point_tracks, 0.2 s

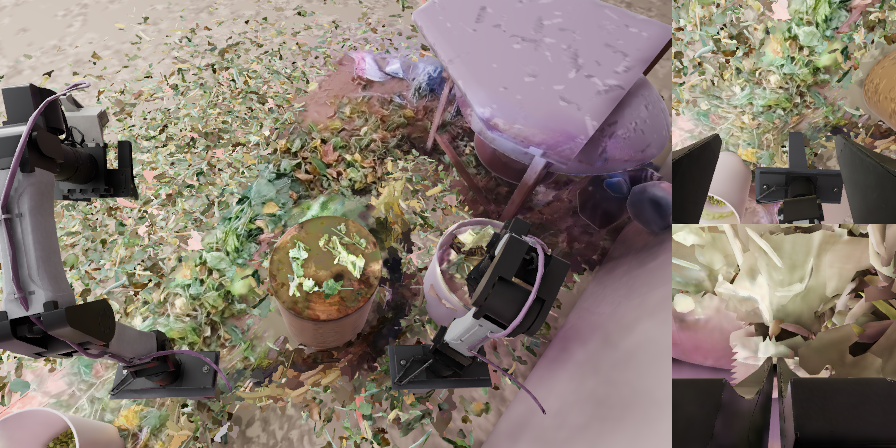R 358 181 1000, 11 45 89, 66 63 -40, 3. L -433 -58 739, -5 1 100, 100 -4 5, 87. Camera 1218, 2 -50 -86
0: (484.4, 278.7, 0.894)
1: (470.2, 290.7, 1.005)
2: (477.3, 296.9, 0.996)
10: (70.4, 187.0, 0.619)
11: (139.0, 192.6, 0.742)
12: (81.7, 194.5, 0.736)

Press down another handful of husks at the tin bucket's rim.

0: (478.5, 285.9, 0.910)
1: (463.4, 299.4, 1.018)
2: (470.3, 305.1, 1.009)
10: (70.3, 187.0, 0.619)
11: (138.9, 192.5, 0.741)
12: (81.7, 194.4, 0.736)
